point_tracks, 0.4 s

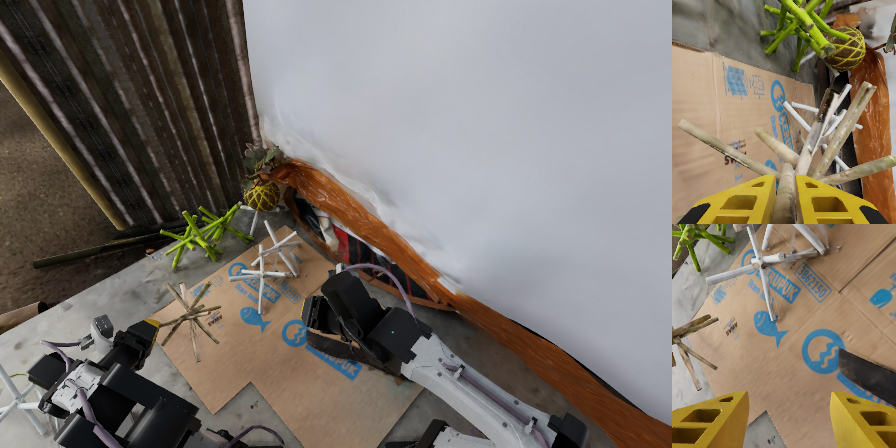R -35 184 701, -50 5 87, 84 26 47, 41. L -421 237 757, 24 -46 85, 42 -75 -52, 9. Camera 887, 3 -64 -77
0: (349.6, 321.7, 0.597)
1: (307.1, 308.1, 0.686)
2: (331.8, 311.9, 0.715)
10: (110.7, 370.3, 0.655)
11: (154.7, 323.0, 0.750)
12: (153.1, 330.3, 0.765)

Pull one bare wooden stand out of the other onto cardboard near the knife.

0: (320.1, 334.1, 0.620)
1: (280.0, 317.7, 0.704)
2: (303.7, 323.1, 0.735)
10: (134.3, 382.7, 0.667)
11: (179.6, 337.1, 0.759)
12: (178.0, 341.1, 0.770)
